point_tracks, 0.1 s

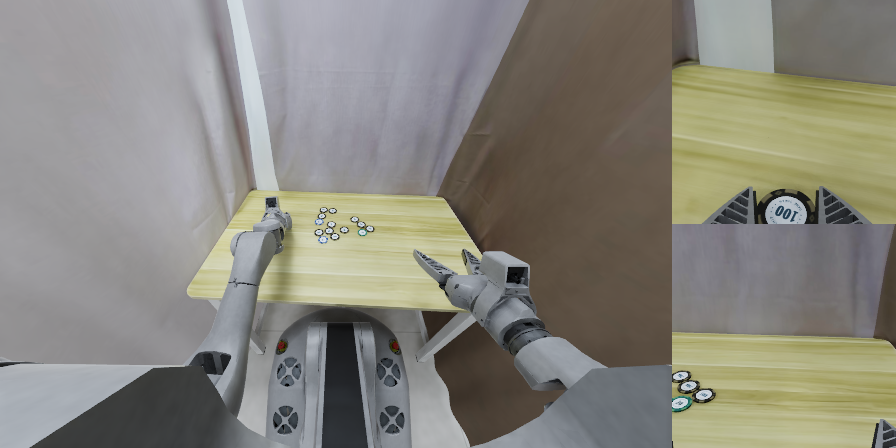R 275 78 511, -1 -37 93, 100 0 2, 119. L -237 -36 830, -18 -21 96, 98 -13 16, 36. Base. Camera 571, 1 -74 -68
0: (470.1, 283.3, 0.399)
1: (414.0, 253.6, 0.510)
2: (466.2, 253.4, 0.512)
10: (277.7, 220.8, 0.715)
11: (287.5, 214.7, 0.835)
12: (274.1, 216.3, 0.826)
base: (0.000, 0.000, 0.000)

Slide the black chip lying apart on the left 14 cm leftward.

0: (470.1, 283.3, 0.399)
1: (414.0, 253.7, 0.510)
2: (466.2, 253.5, 0.512)
10: (271.9, 218.9, 0.709)
11: (280.8, 213.2, 0.828)
12: (269.8, 214.6, 0.820)
